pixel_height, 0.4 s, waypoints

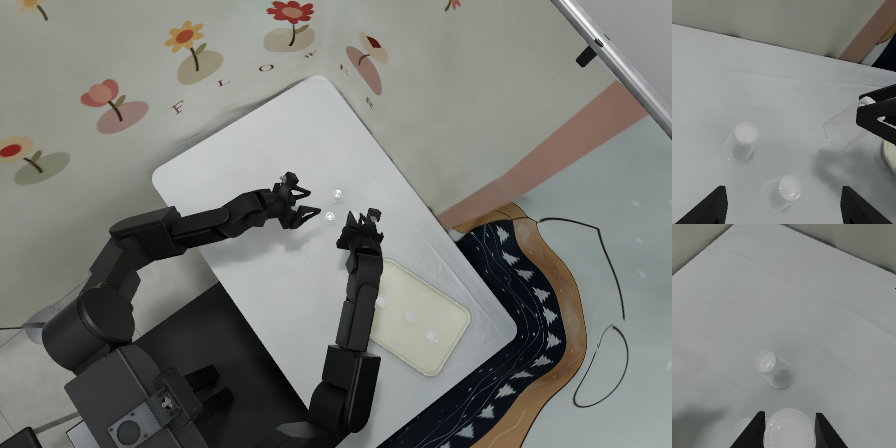R 47 1303 244, -11 58 80, 94 33 -10, 25. L -64 1296 279, 83 51 21, 43 -38 -82, 59. Camera 1421, 0 99 17, 100 0 0

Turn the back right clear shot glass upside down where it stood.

R350210084489489464494 L307191131537506521501
